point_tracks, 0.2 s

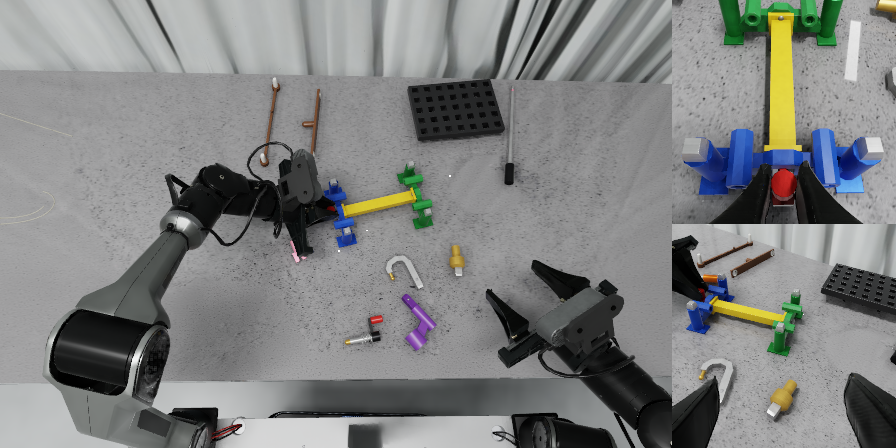R 248 81 592, -45 -61 65, 85 -52 10, 68. L -12 -25 759, 77 6 64, 23 90 -37, 14. Camera 740, 0 -37 -93
0: (590.5, 354.8, 0.514)
1: (491.1, 301.0, 0.588)
2: (543.3, 266.7, 0.597)
10: (269.6, 203.5, 0.682)
11: (331.1, 218.6, 0.753)
12: (326.8, 201.5, 0.765)

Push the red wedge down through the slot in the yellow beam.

0: (590.6, 354.8, 0.514)
1: (491.0, 301.2, 0.588)
2: (543.5, 266.6, 0.597)
10: (269.4, 205.4, 0.686)
11: (329.2, 217.4, 0.760)
12: (326.6, 207.3, 0.767)
